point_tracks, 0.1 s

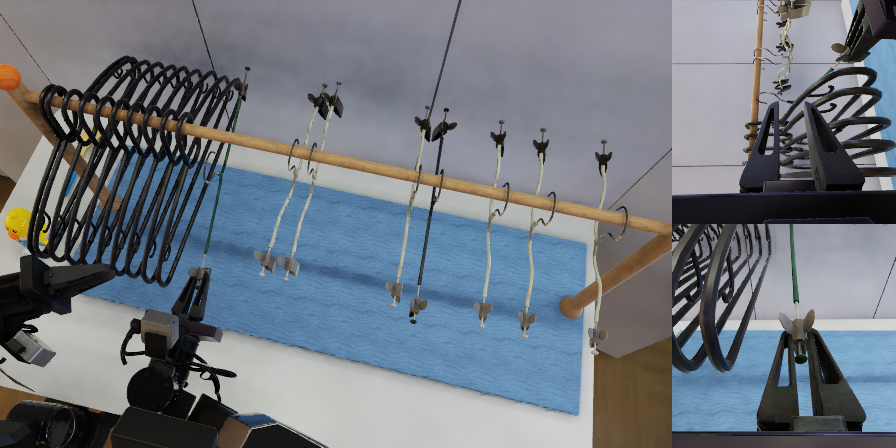R -207 86 808, 23 -90 36, 97 21 -10, 13. L -320 67 727, 97 -23 10, 1 42 91, 21. Camera 982, 0 -42 -91
0: (172.4, 359.3, 0.765)
1: (189.3, 278.1, 0.809)
2: (209.7, 282.9, 0.806)
10: (10.5, 294.6, 0.715)
11: (107.1, 278.1, 0.746)
12: (94.8, 267.9, 0.708)

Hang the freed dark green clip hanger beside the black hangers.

0: (164.2, 353.9, 0.726)
1: (186.3, 269.9, 0.770)
2: (199.4, 272.9, 0.768)
10: (11.0, 294.8, 0.716)
11: (107.5, 278.0, 0.748)
12: (94.9, 267.7, 0.709)
